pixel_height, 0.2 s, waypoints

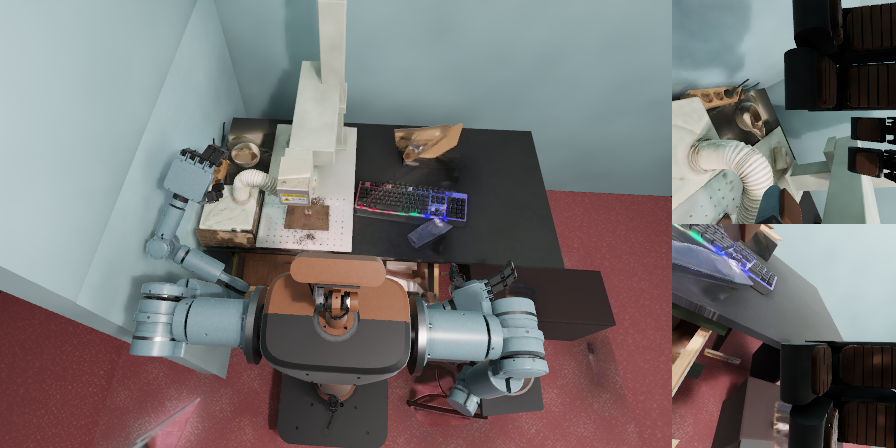R 438 1121 436, 7 63 78, -100 1 8, 145, tips -79 -43 124, -126 -204 92, -101 -217 86, -14 -82 62, 5 -92 53. L -349 899 672, 5 81 58, 7 -58 81, 60, tips -74 72 109, -83 141 115, -61 155 113, -12 82 61, 8 92 53. Camera 1245, 0 88 48, 100 0 0

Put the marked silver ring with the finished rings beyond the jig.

R473272124 L218170347500500500474t502508493i510476494m510475496
